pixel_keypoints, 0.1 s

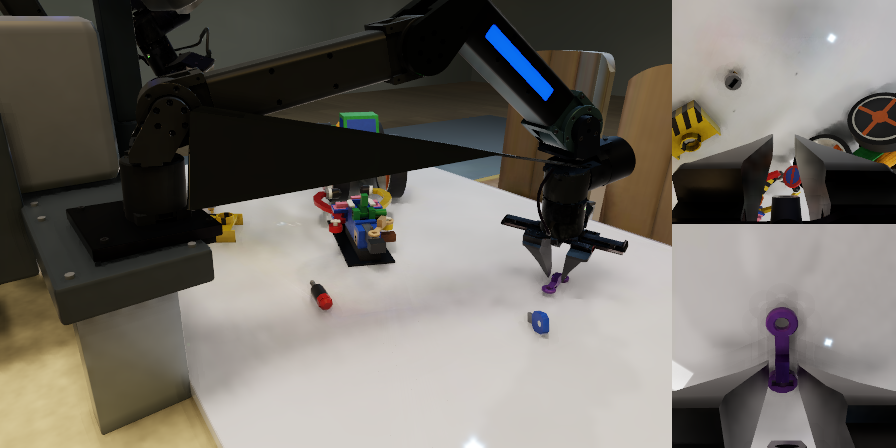R 344 77 768, 17 81 56, -77 -25 59, 20. L -306 -243 1028, 34 74 58, 33 -67 66, 18. Camera 383, 0 -93 -37

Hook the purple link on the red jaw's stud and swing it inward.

R725484505732585503703572507 L324247500359322498351333502
